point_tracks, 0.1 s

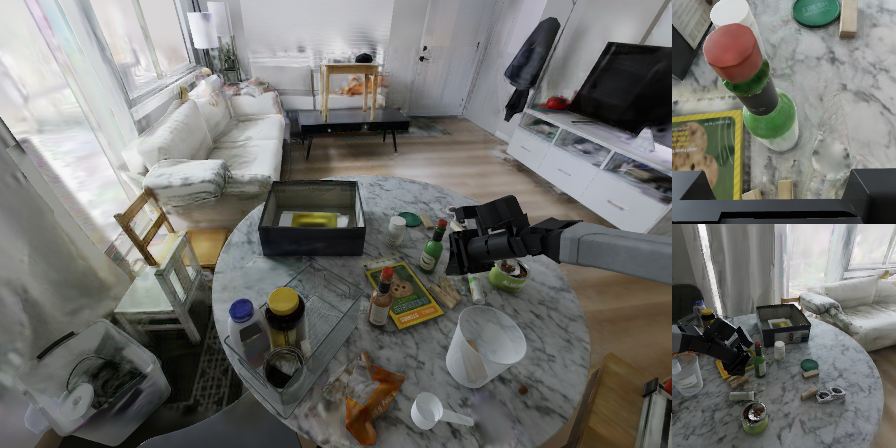R 306 123 690, -28 23 93, 95 -7 30, 34. Camera 589, 3 -79 -62
0: (493.8, 268.4, 0.578)
1: (446.4, 273.3, 0.682)
2: (463.8, 270.6, 0.698)

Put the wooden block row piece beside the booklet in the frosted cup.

0: (484.3, 278.1, 0.606)
1: (440.1, 281.4, 0.710)
2: (457.1, 278.5, 0.726)
